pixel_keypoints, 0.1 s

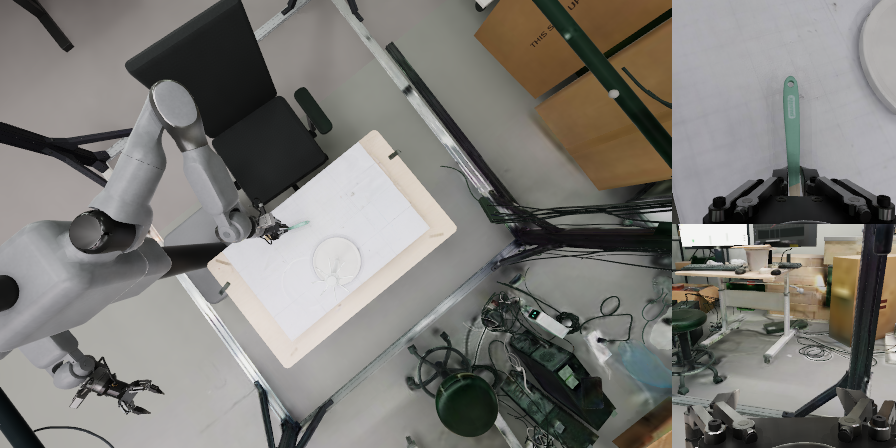R -694 690 930, 78 56 28, -58 81 -2, 88. L -203 21 1029, 39 4 92, 32 93 -17, 10. Camera 1073, -1 -4 -100

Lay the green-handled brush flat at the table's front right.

L429512501448516502447510500
